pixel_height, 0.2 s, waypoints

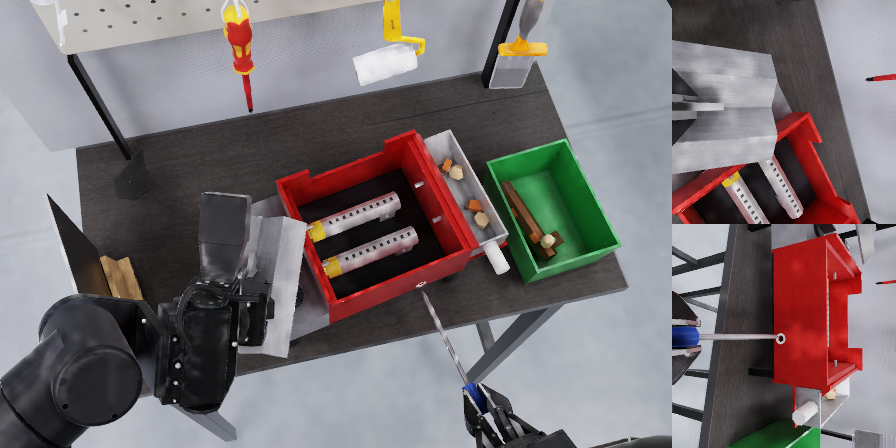R 178 876 130, -35 42 84, 92 0 39, 17. L -103 757 246, 7 83 56, 99 0 -12, 6. Camera 953, 0 92 39, 100 0 0

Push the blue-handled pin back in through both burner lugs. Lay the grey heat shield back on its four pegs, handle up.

R480402076500500499483 L264266205502518501494
